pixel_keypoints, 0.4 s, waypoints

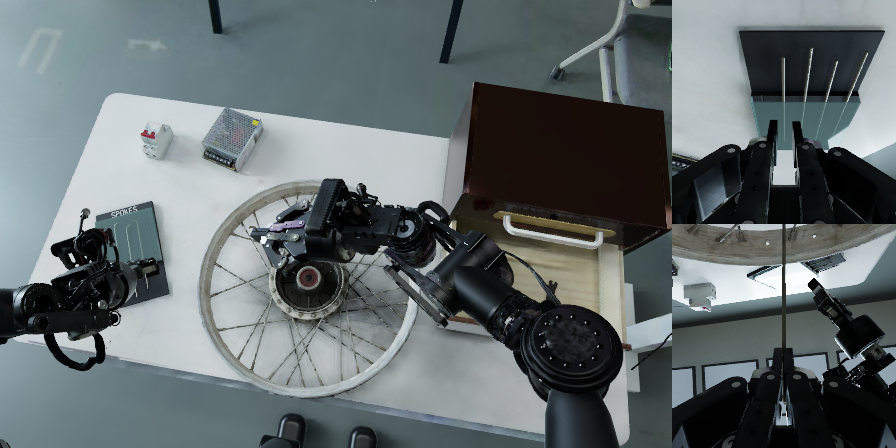R -124 18 770, -84 -1 54, -30 85 -45, 2. L -389 81 910, -14 -14 98, -96 27 -10, 16. Camera 950, 0 -37 -93

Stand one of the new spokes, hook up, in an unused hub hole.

R488518510430508507426522510 L279587500
